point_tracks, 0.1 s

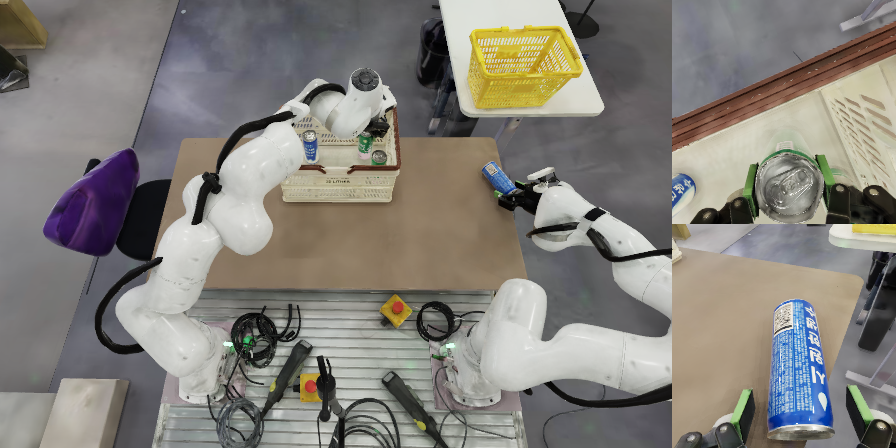R 585 -123 1239, -36 -44 82, 90 -40 18, 83. L 102 -297 1210, 10 16 98, 96 24 -13, 54. Camera 1088, -2 -45 -90
0: (533.8, 202.0, 1.140)
1: (493.2, 194.1, 1.229)
2: (517.6, 182.7, 1.248)
10: (365.8, 120.2, 1.092)
11: (377.0, 138.2, 1.205)
12: (355.8, 133.7, 1.215)

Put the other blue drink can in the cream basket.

0: (534.3, 202.0, 1.140)
1: (498.6, 191.7, 1.232)
2: (513.2, 184.9, 1.243)
10: (365.3, 124.0, 1.106)
11: (371.0, 140.3, 1.222)
12: (361.2, 138.2, 1.226)
